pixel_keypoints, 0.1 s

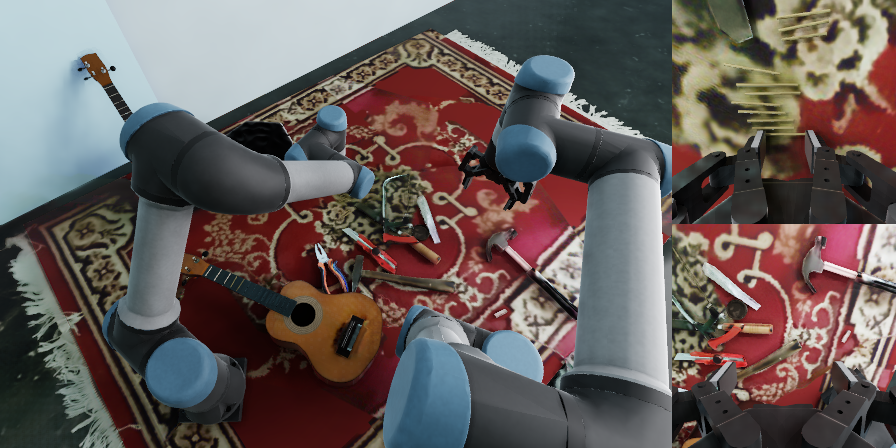R 321 -61 798, 3 56 83, 77 52 -37, 85. L -10 -120 1193, 0 52 86, -86 43 -26, 35. Camera 968, -2 -53 -85

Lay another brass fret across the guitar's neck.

L497404495491445497503437494
